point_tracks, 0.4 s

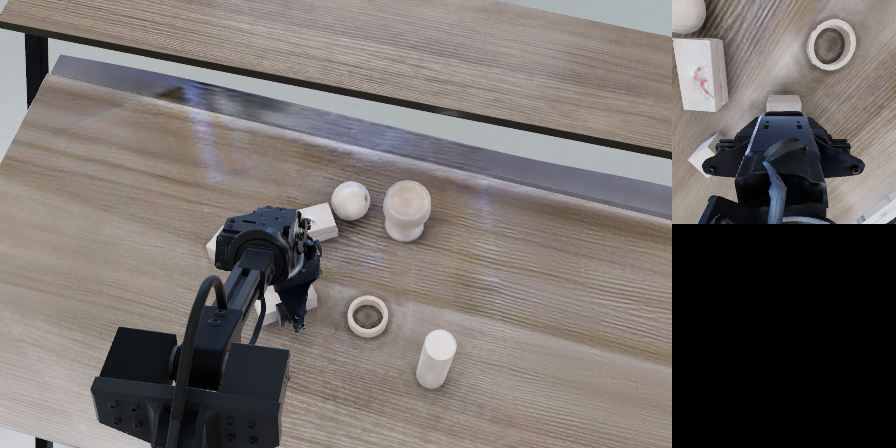R -53 75 884, 1 45 89, 36 83 -42, 31. Camera 852, 0 -45 -89
0: (276.5, 247.2, 0.777)
1: (276.0, 275.8, 0.895)
2: (292.8, 319.5, 0.873)

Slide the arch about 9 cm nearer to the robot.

0: (274.6, 249.0, 0.780)
1: (278.7, 290.3, 0.891)
2: (285.3, 307.2, 0.882)
